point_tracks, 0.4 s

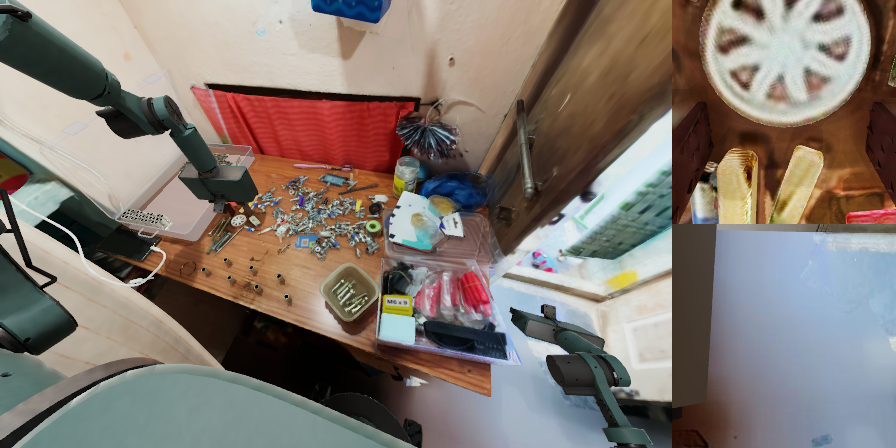R 590 277 689, 28 2 96, 94 20 -28, 86. L -260 -32 621, 11 58 81, -98 -7 18, 45. Base. Head 20 55. Camera 467, -10 -59 -80
0: (557.0, 333.1, 0.574)
1: (511.2, 310.4, 0.704)
2: (552.7, 321.4, 0.674)
10: (217.1, 179.6, 0.524)
11: (229.5, 211.4, 0.627)
12: (251.2, 212.9, 0.615)
base: (0.000, 0.000, 0.000)
head: (0.348, 0.960)

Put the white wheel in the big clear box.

0: (557.0, 333.1, 0.574)
1: (511.1, 310.3, 0.704)
2: (552.6, 321.4, 0.674)
10: (216.6, 182.0, 0.520)
11: (230.1, 212.7, 0.625)
12: (250.2, 216.3, 0.609)
base: (0.000, 0.000, 0.001)
